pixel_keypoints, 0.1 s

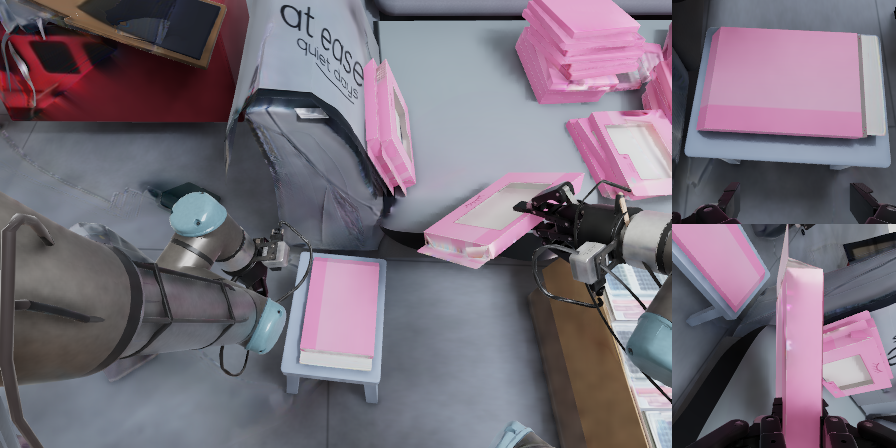R 315 -15 689, -44 -20 88, -38 -84 -38, 27. L -132 140 884, 27 51 82, -5 86 -51, 88. Camera 758, -1 -52 -86

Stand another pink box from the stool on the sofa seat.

R739489510686475514686440519 L414562500435634500442563500
